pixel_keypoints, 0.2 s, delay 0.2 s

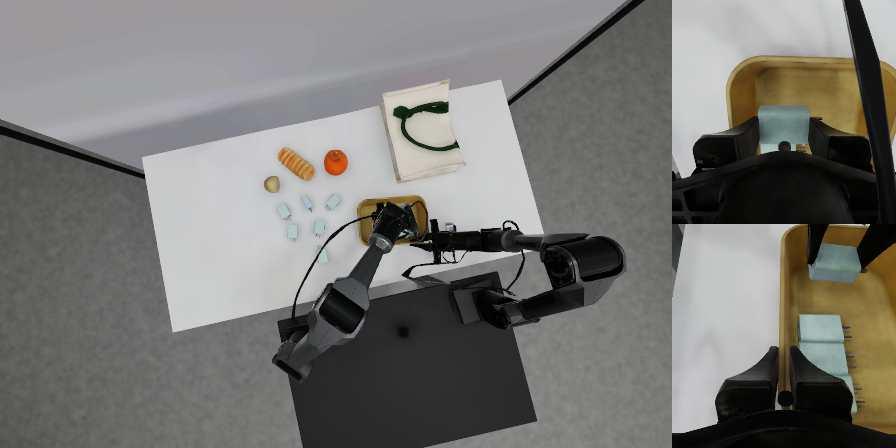R 264 62 828, -78 8 62, -9 -100 1, 8. L 144 17 816, 0 14 99, -11 -98 14, 47. Camera 895, -1 -6 -100

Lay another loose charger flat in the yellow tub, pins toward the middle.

R616525500578532500577523500 L553503515546498512547523513
